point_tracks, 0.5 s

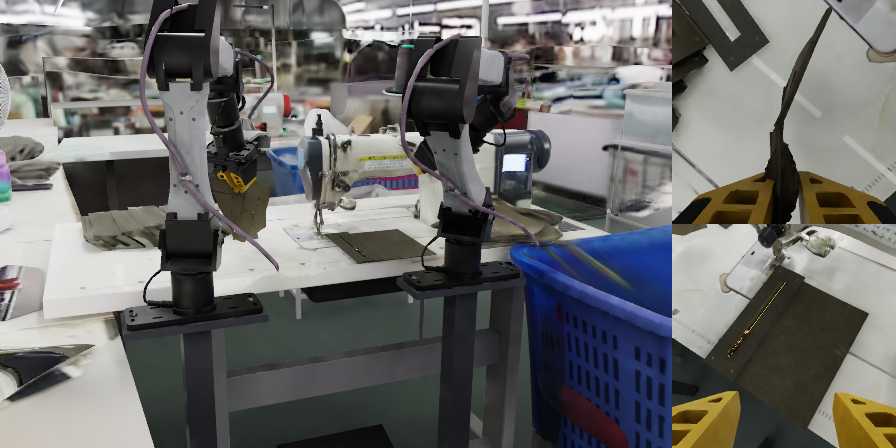R 174 -109 1298, -58 53 61, 63 -18 76, 46. L -189 -75 1321, 12 83 55, 90 15 -42, 9. Camera 418, 0 -96 -27
0: (470.5, 128.7, 1.225)
1: (417.1, 169.2, 1.273)
2: (435.2, 165.2, 1.323)
10: (227.1, 130.3, 1.256)
11: (245.8, 186.7, 1.316)
12: (233.5, 184.9, 1.327)

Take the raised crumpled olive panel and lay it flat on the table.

0: (496.7, 147.0, 1.234)
1: (446.5, 188.2, 1.294)
2: (467.2, 183.2, 1.338)
10: (244.4, 164.6, 1.215)
11: (257.1, 215.7, 1.292)
12: (247.8, 213.4, 1.298)
